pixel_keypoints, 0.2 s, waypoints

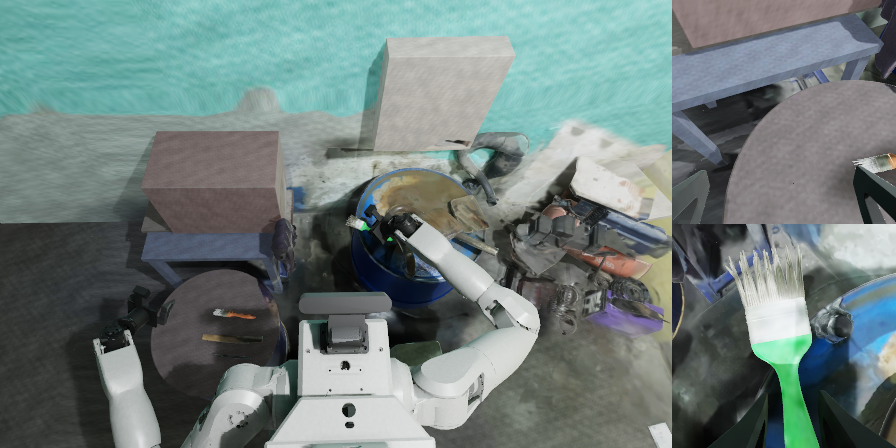R 142 22 1454, -46 7 88, 60 -70 37, 31. L -594 254 1273, 26 -39 89, 94 30 -15, 89. Camera 1438, 2 -50 -87

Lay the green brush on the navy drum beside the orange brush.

R545525481525529485528523477 L300644500340619500312604500
